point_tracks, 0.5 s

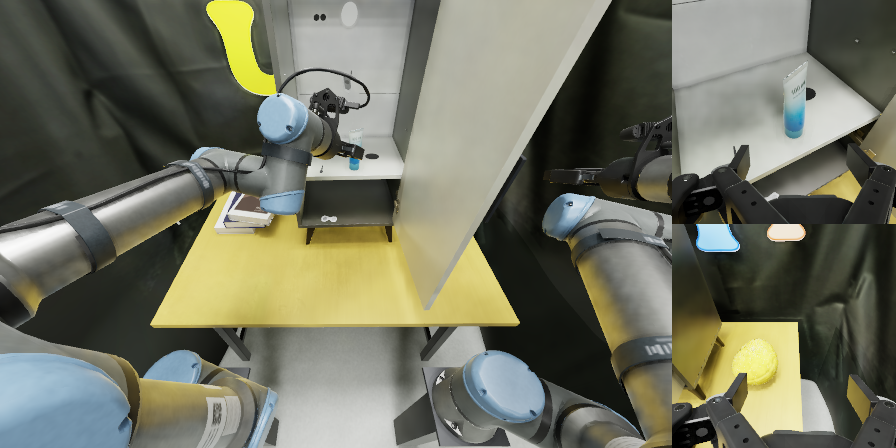R 541 -115 575, 0 -24 97, 100 0 0, 88. L 17 -200 670, 35 -11 93, 91 30 -30, 88. Camera 759, 0 -71 -71
0: (622.3, 177.9, 0.458)
1: (541.5, 175.3, 0.574)
2: (586.6, 175.5, 0.575)
10: (325.4, 143.1, 0.558)
11: (360.3, 156.0, 0.654)
12: (324.8, 147.8, 0.686)

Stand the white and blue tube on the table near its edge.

10: (330.8, 142.4, 0.576)
11: (364.1, 155.0, 0.671)
12: (329.2, 147.1, 0.704)
